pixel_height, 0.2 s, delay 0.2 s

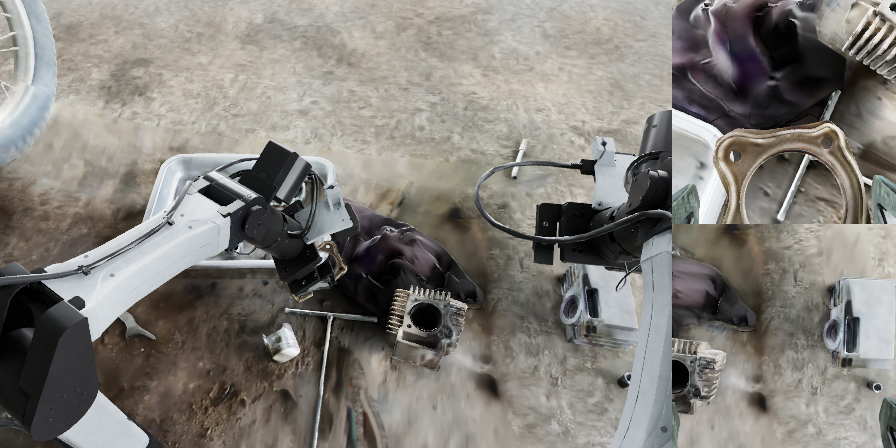R 297 526 343, 4 90 44, 99 1 -12, 98. L -27 677 419, 46 86 20, 36 2 -93, 86. Camera 830, 0 81 58, 100 0 0

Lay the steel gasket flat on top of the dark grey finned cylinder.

R579246305 L357273145499490502496
